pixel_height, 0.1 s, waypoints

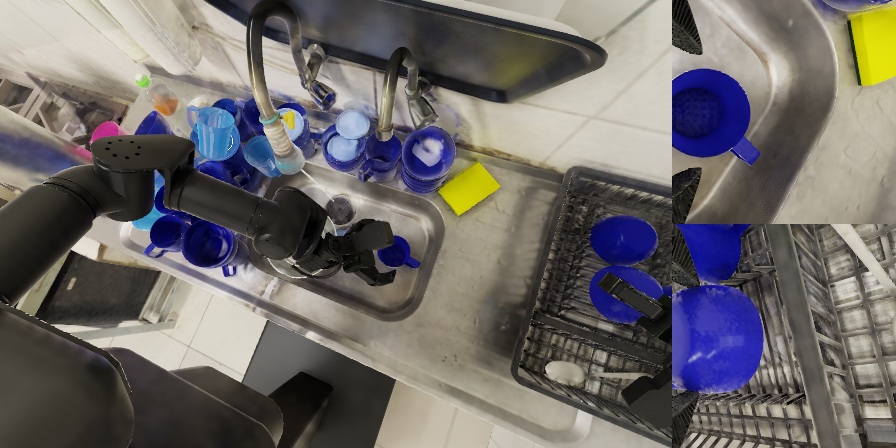R 431 659 26, 18 90 40, -83 -8 55, 88. L 13 792 136, 58 81 14, 24 0 -97, 95. Camera 866, -16 95 26, 99 16 0

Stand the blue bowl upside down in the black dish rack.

R621292192498500497486 L395252065500500500500
